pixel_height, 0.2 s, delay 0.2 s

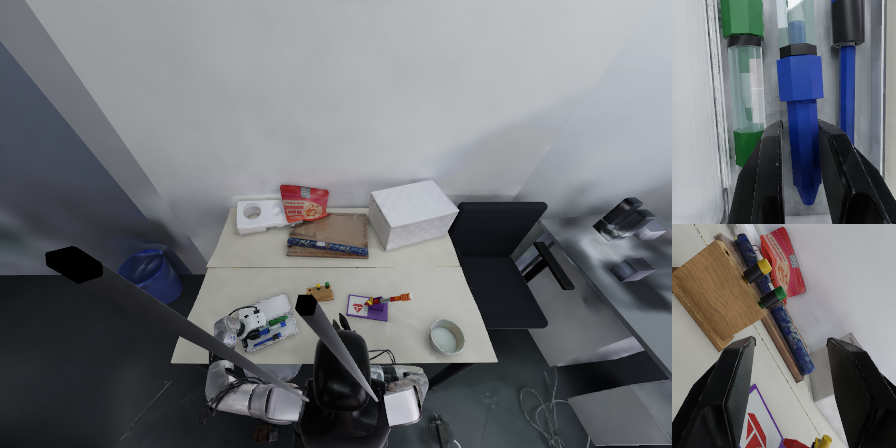R 9 903 342, -35 -3 94, 51 -84 17, 36. L -291 990 319, 37 92 15, 40 -1 -92, 14. Camera 1019, 0 75 66, 100 0 0

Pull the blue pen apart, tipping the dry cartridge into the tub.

R338319116500500500501 L265325082497500505486
